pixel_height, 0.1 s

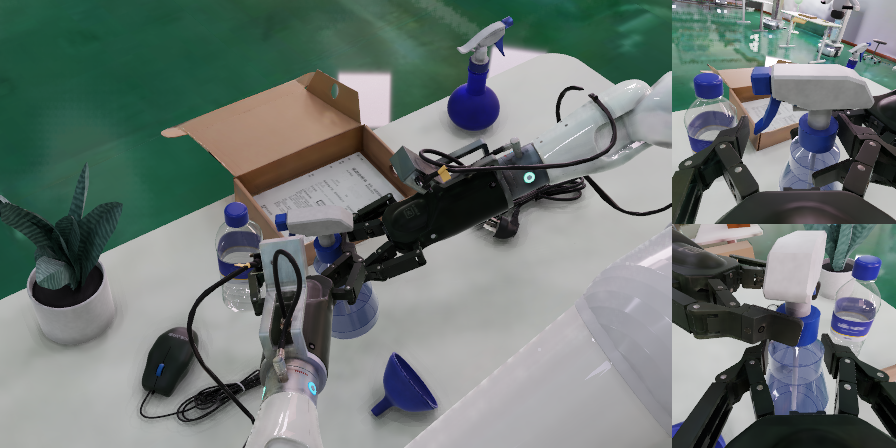R -11 909 816, -90 32 -29, -28 7 96, 53. L -35 879 825, 5 18 98, 98 -20 -2, 86. Camera 1050, 0 72 70, 100 0 0

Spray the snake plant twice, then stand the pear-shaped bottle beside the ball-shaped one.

R329263141500501500460 L311244171500500499503
